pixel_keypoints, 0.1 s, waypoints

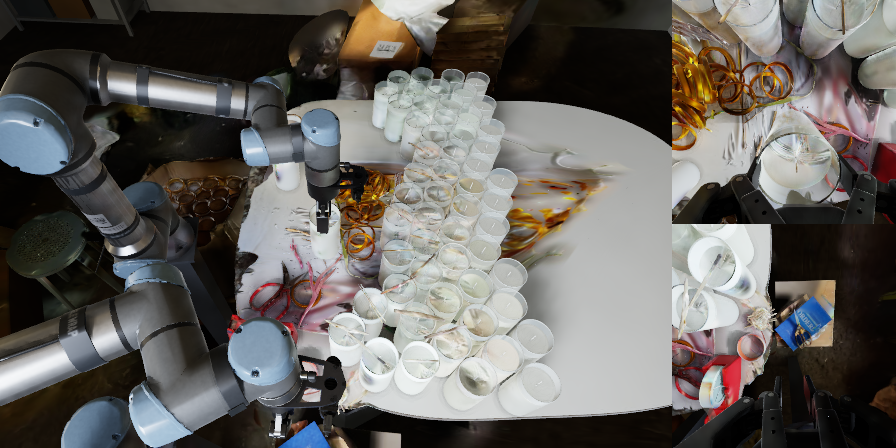R -85 320 726, 0 57 82, -9 82 -57, 28. L -28 -13 1030, 0 57 82, -4 82 -57, 82. Camera 1040, 0 -57 -82

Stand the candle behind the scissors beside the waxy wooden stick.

R446742499455742502451789498 L456413547459477550462442536
